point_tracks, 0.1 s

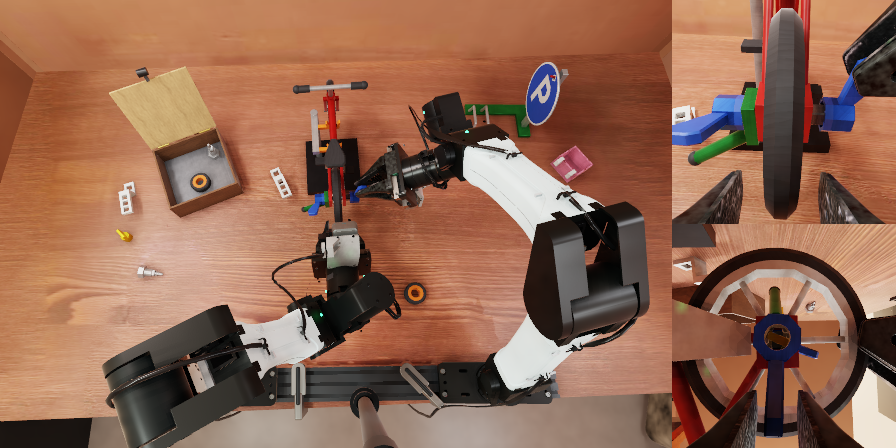R 48 -65 697, -87 24 43, 8 93 -35, 22. L 5 5 710, -6 -83 55, 100 -7 0, 39. Camera 786, -2 -32 -95
0: (425.4, 168.6, 0.645)
1: (360.9, 178.4, 0.704)
2: (363.3, 198.7, 0.689)
10: (343.1, 285.7, 0.644)
11: (354.7, 225.8, 0.710)
12: (323.1, 227.9, 0.711)

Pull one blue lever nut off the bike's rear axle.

0: (424.4, 170.2, 0.652)
1: (360.8, 180.2, 0.712)
2: (363.1, 200.3, 0.696)
10: (343.3, 285.5, 0.644)
11: (355.3, 225.6, 0.710)
12: (323.3, 227.6, 0.710)
